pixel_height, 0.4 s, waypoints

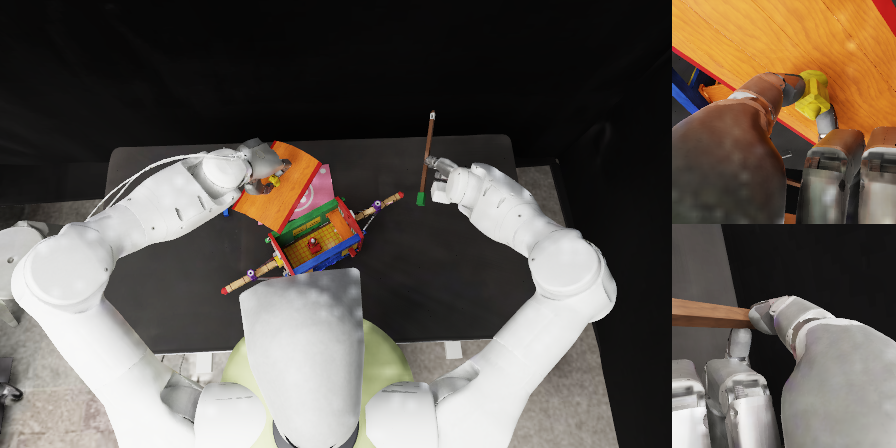R 250 1057 542, -69 43 58, -50 -87 5, 7, tips -36 -85 194, -34 -98 193, -20 -74 103, 1 -77 96, 20 -84 87. L -132 979 453, 3 99 12, 47 -12 87, 17, tips -42 80 196, -41 106 197, -20 74 102, 0 76 96, 18 82 86. Camera 1217, 1 94 33, 100 -1 0

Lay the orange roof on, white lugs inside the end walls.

R426161171500504510493t500500500m500500500 L282185242500511501483i500500500m500500500
